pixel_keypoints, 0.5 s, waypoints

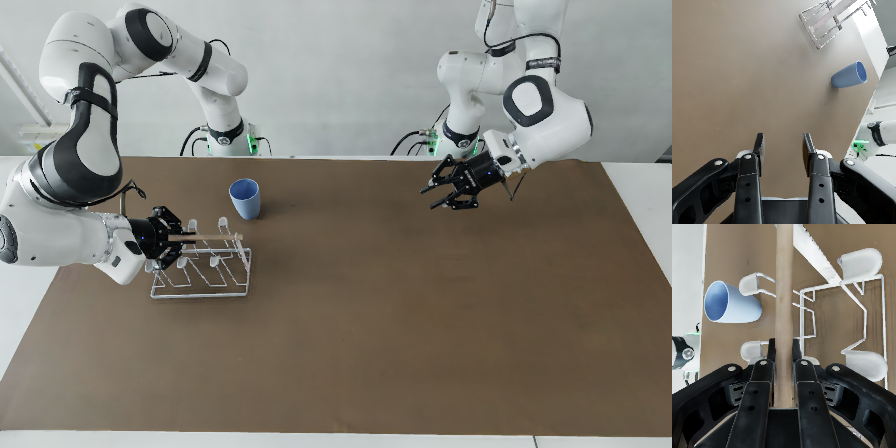R -326 31 845, 41 3 91, 3 100 -4, 14. L 223 -63 906, -76 40 51, -56 -81 -19, 39. Camera 883, 2 -59 -81

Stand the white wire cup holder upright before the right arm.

R309529512356508512356547509 L565387524522411548534445524
